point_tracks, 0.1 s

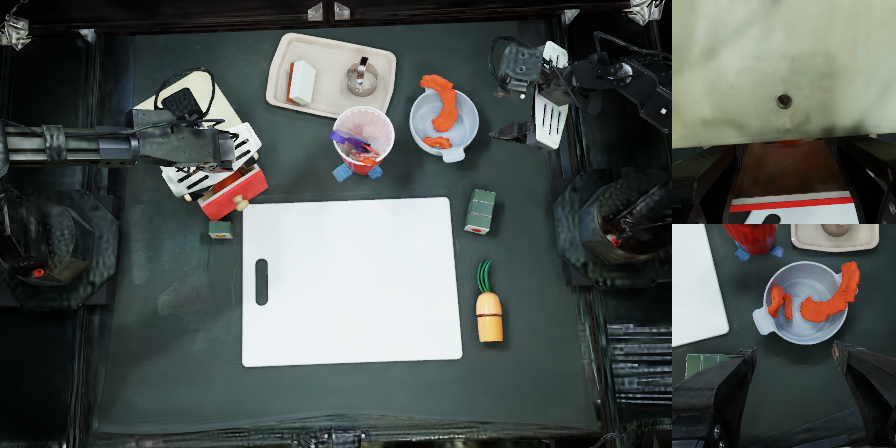R 250 -170 953, -56 9 83, 18 -96 22, 61. L -194 -84 1030, -12 4 99, 84 -53 12, 59. Camera 1053, -1 -24 -97
0: (566.0, 93.5, 0.854)
1: (495.4, 138.2, 0.944)
2: (501.9, 89.7, 0.962)
10: (213.7, 163.7, 0.911)
11: (239.4, 161.1, 1.035)
12: (198.4, 186.1, 1.025)

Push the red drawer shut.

0: (565.9, 93.7, 0.854)
1: (495.4, 138.5, 0.944)
2: (502.0, 89.7, 0.962)
10: (213.3, 159.8, 0.865)
11: (229.8, 163.5, 0.986)
12: (209.2, 176.2, 0.982)
